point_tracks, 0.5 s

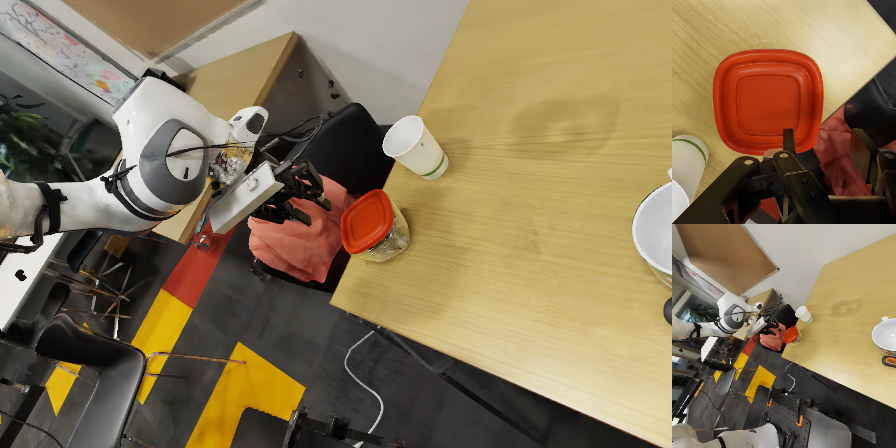R -35 -21 796, 68 43 59, -72 52 46, 45. Camera 604, -67 -45 -60
0: (262.5, 178.5, 0.725)
1: (329.3, 202.2, 0.781)
2: (303.3, 221.8, 0.810)

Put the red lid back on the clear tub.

0: (252.8, 175.9, 0.716)
1: (329.4, 194.9, 0.763)
2: (285.2, 227.4, 0.810)
